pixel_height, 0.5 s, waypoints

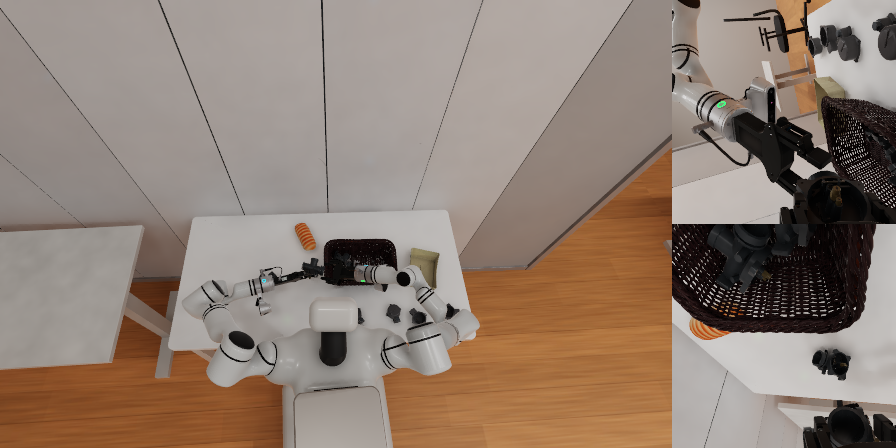R -32 1244 538, -81 52 27, -21 19 -96, 48. L -92 1245 531, 95 10 30, -17 96 22, 54. Camera 1444, 0 86 51, 100 0 0

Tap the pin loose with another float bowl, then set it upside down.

R343276210488506489501 L310273199500500500459
